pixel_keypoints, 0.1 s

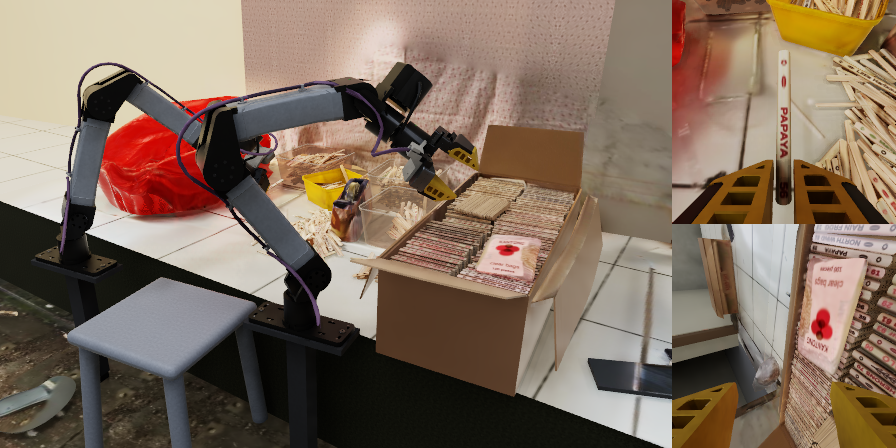R 216 -76 991, 79 61 -7, -51 71 48, 56. L -203 -95 1567, 38 37 85, 84 25 -49, 8. Camera 614, 0 -92 -38

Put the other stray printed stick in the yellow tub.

R569372500639407499610461501 L412401516443430511438428510
